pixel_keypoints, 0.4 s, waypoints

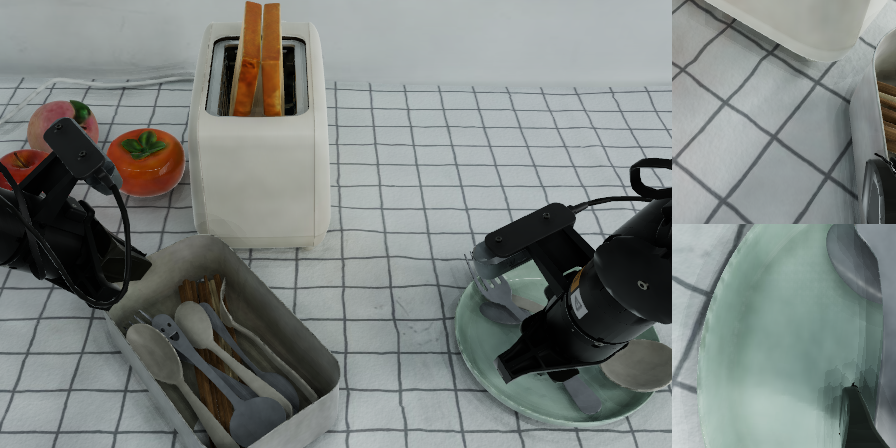R 188 111 613, -2 43 90, 89 -40 22, 22. L -183 36 634, 51 27 82, 62 54 -57, 2. Camera 520, 2 -73 -68

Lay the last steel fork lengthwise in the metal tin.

R762623502695704502730675501 L181509500303569502294552498
